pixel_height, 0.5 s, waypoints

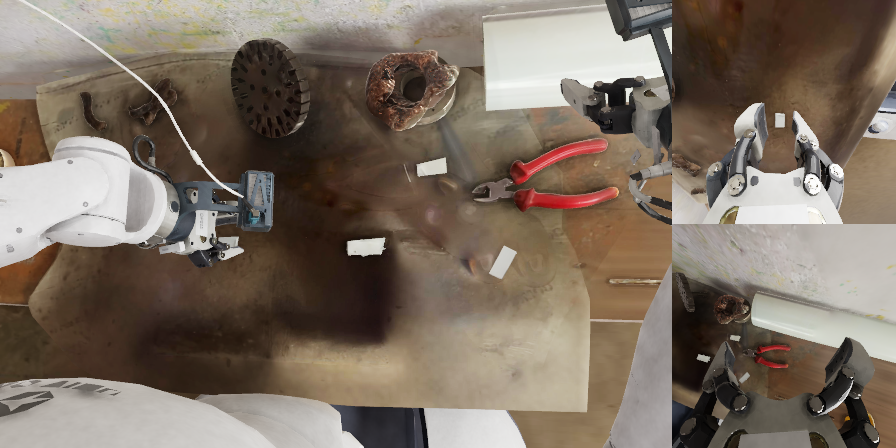R 146 609 290, -20 60 77, 97 1 25, 126. L -315 809 190, 30 95 0, 1 0 -100, 33. Camera 850, -21 95 23, 98 22 0

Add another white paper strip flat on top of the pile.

L224241019499501500502
